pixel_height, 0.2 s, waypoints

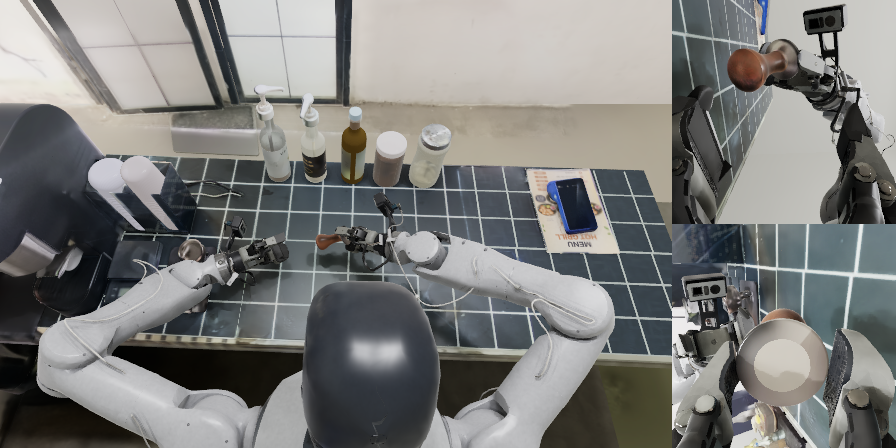R 13 942 461, -79 44 43, 48 88 -1, 56. L -145 932 435, 91 2 42, 4 -100 -5, 71. Camera 1070, -1 89 47, 100 1 0

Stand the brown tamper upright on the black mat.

R345236129500513519460 L297241131494504495501
